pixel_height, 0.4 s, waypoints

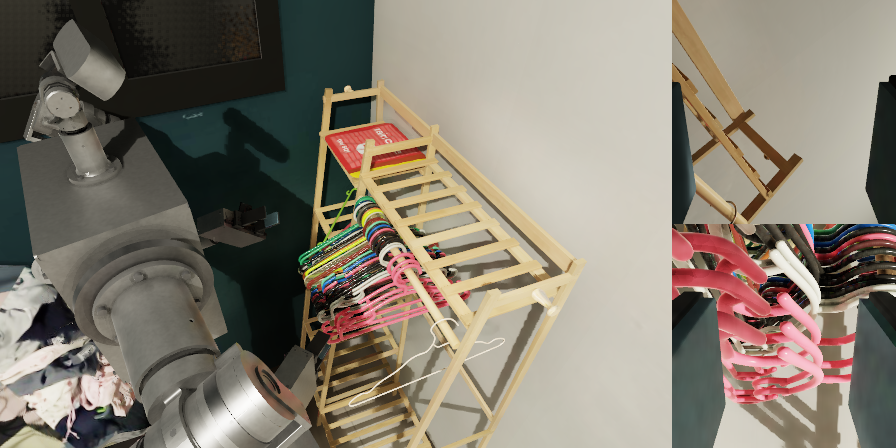R -30 790 489, 47 -2 88, -1 -100 -1, 30. L -160 625 724, 87 -48 -11, -47 -74 -47, 41. Camera 955, 0 67 74, 100 0 0

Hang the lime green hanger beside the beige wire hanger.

R320343169500500501499 L268216329500500500501
